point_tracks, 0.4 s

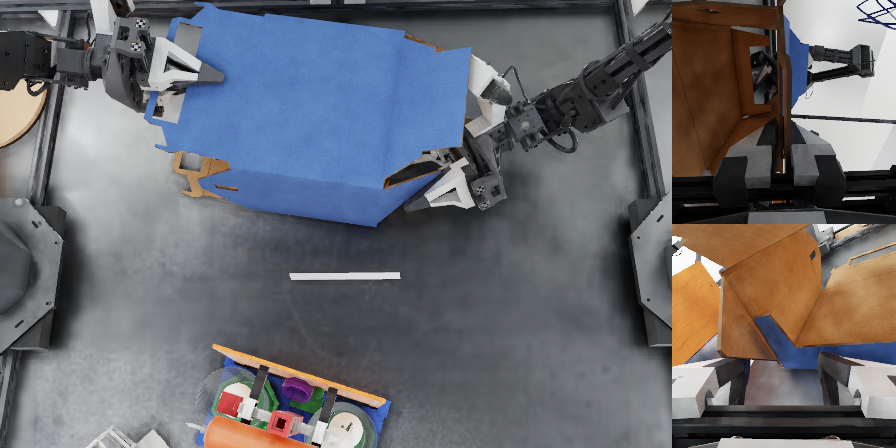R 88 -47 782, -89 45 9, -27 -66 71, 56. L -150 -178 740, 99 10 9, 12 -29 -95, 2. Camera 781, -2 -30 -95
0: (488.2, 145.2, 0.772)
1: (414.4, 206.7, 0.756)
2: (394.3, 170.8, 0.809)
10: (113.4, 66.3, 0.729)
11: (213.1, 73.9, 0.729)
12: (214.4, 83.4, 0.750)

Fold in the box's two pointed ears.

0: (489.0, 146.2, 0.771)
1: (407.0, 196.4, 0.758)
2: (394.6, 164.6, 0.811)
10: (113.4, 66.4, 0.729)
11: (213.1, 74.5, 0.730)
12: (214.3, 83.0, 0.749)
